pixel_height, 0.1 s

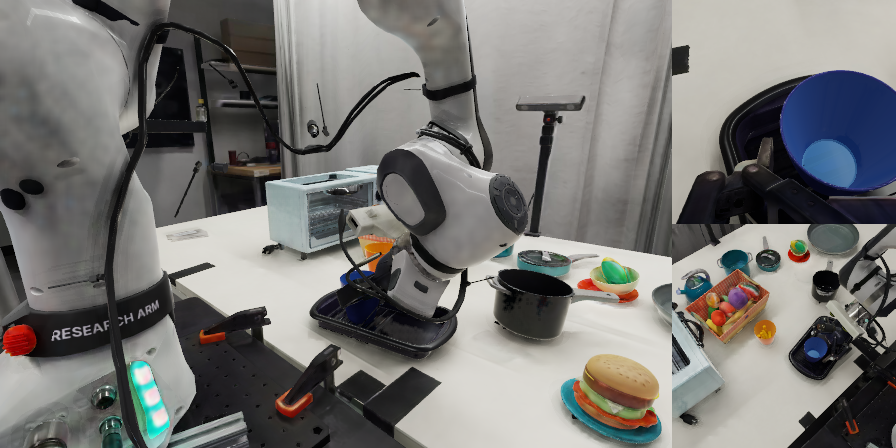R 35 303 610, -44 63 63, 83 3 56, 88. Camera 351, -1 26 97, 100 3 0

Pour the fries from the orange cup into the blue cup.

R372288076500500500499
